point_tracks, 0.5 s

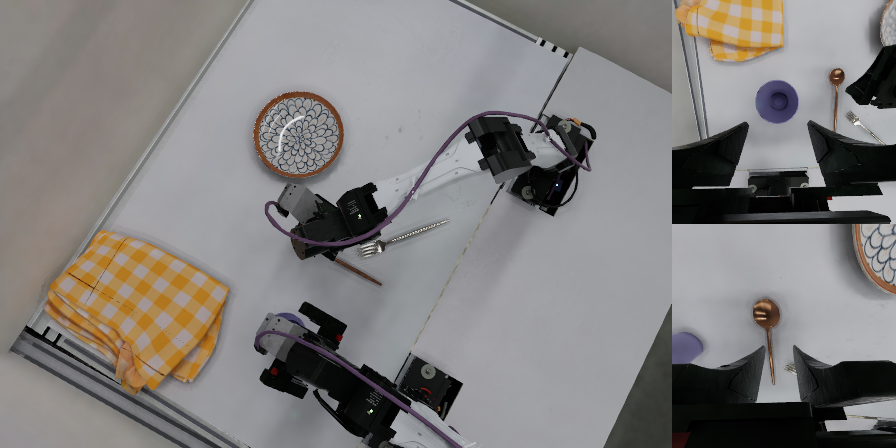R -21 27 1174, -40 2 92, 49 -84 23, 42. L -69 216 1025, -59 -23 77, 50 -85 13, 95. Camera 1224, -1 -17 -98
0: (350.7, 237.4, 1.064)
1: (318.5, 250.2, 1.167)
2: (333.3, 224.5, 1.182)
10: (337.4, 372.7, 0.932)
11: (313.9, 316.0, 1.033)
12: (281.2, 372.6, 1.017)

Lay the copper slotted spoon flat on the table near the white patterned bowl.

0: (343.6, 254.5, 1.068)
1: (319.3, 264.6, 1.179)
2: (333.7, 238.6, 1.188)
10: (357.1, 376.2, 0.978)
11: (334.2, 322.8, 1.082)
12: (303.5, 377.3, 1.066)
